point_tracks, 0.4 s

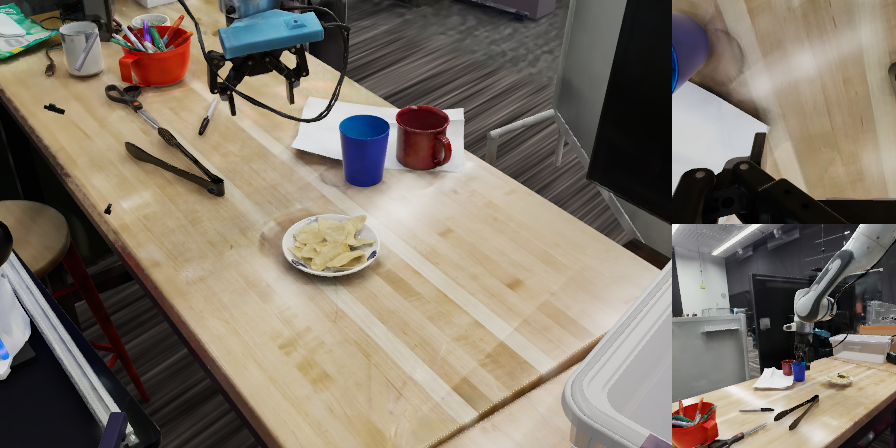R -114 -179 1180, 5 77 64, -95 23 -20, 88. Camera 690, 0 -80 -60
0: (253.5, 36.8, 1.104)
1: (295.9, 101.7, 1.191)
2: (228.2, 115.2, 1.169)

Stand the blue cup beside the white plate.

0: (295.8, 35.0, 1.118)
1: (337.4, 105.8, 1.188)
2: (268.5, 110.0, 1.191)
